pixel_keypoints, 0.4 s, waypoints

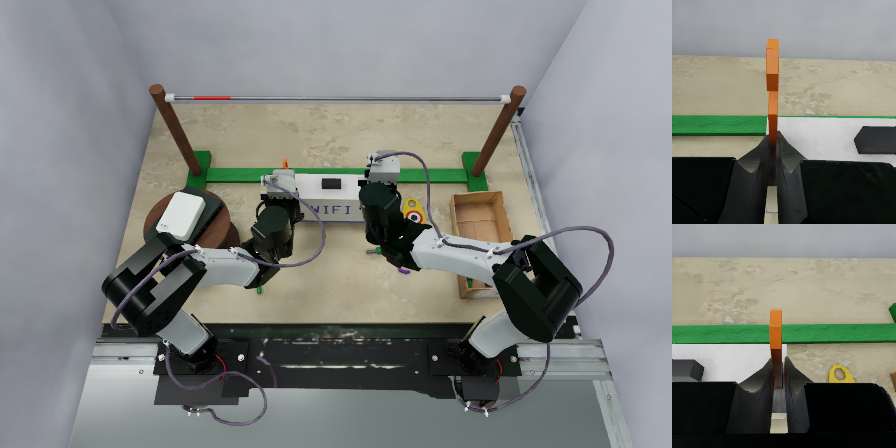R 90 -101 944, 2 -77 64, 100 1 -2, 6. L -112 -94 955, 3 -87 48, 100 2 -1, 6. Camera 957, 1 -48 -88

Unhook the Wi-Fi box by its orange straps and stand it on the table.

R539506519532448519540448519 L447521513455453512447453512
